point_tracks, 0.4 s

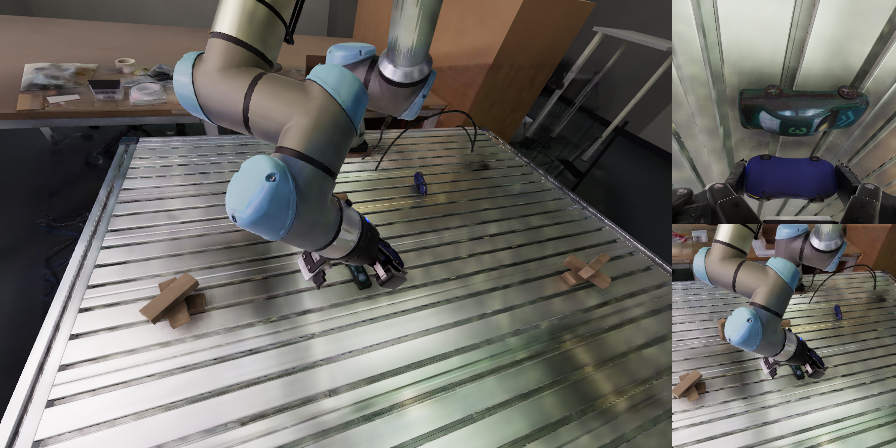R 100 63 497, 57 30 77, -42 -70 59, 74. Camera 415, 12 -69 -72
0: (356.9, 241.4, 0.406)
1: (403.6, 278.3, 0.470)
2: (376.7, 239.5, 0.525)

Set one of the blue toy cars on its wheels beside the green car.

0: (356.1, 244.9, 0.411)
1: (404.6, 283.8, 0.472)
2: (373.9, 239.5, 0.535)
